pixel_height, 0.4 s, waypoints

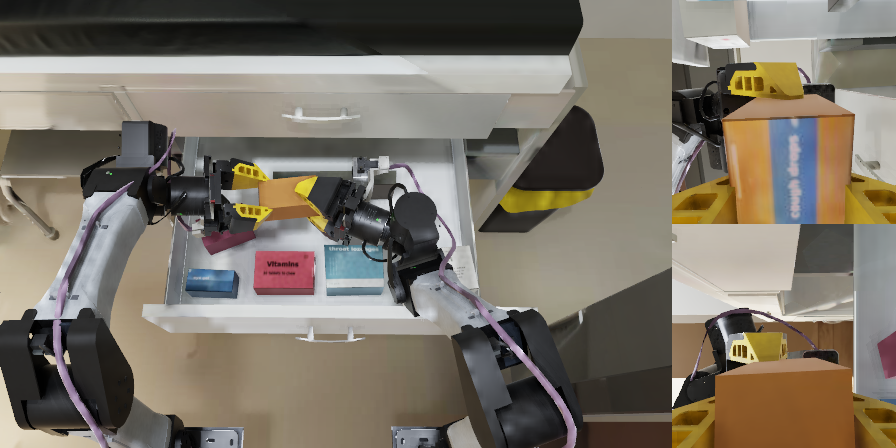R -43 710 321, -91 1 41, 1 100 1, 47. L -103 695 314, 96 25 11, -10 -2 99, 41. Camera 920, 1 93 36, 100 -1 0

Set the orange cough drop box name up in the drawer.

R304197210500500501528 L264197223500500500459
